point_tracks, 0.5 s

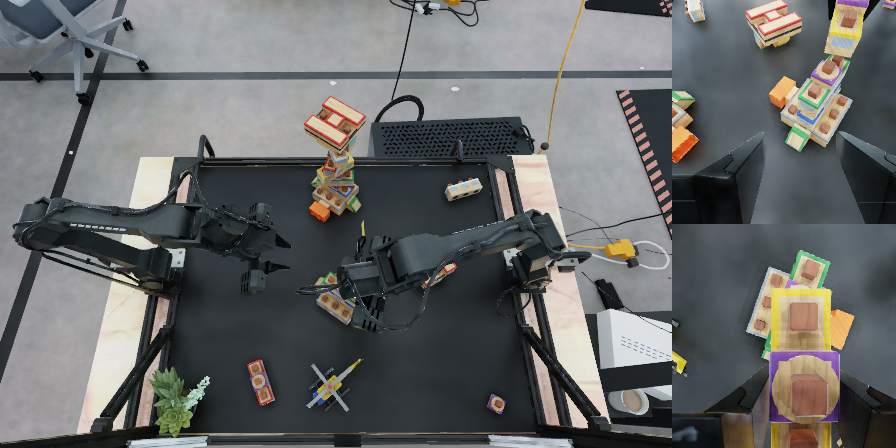R 65 140 853, -25 30 92, 26 -89 37, 31. L -111 71 859, 76 27 59, -1 91 -42, 45. Camera 1010, 0 -41 -91
0: (386.4, 279.3, 0.743)
1: (363.3, 300.6, 0.844)
2: (368.9, 277.9, 0.863)
10: (234.4, 243.1, 0.788)
11: (284.0, 271.2, 0.845)
12: (285.7, 242.8, 0.872)

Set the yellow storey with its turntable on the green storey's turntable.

0: (370.8, 267.6, 0.751)
1: (349.0, 278.2, 0.860)
2: (353.9, 270.7, 0.867)
10: (234.4, 243.1, 0.788)
11: (284.0, 271.3, 0.845)
12: (285.8, 242.6, 0.873)
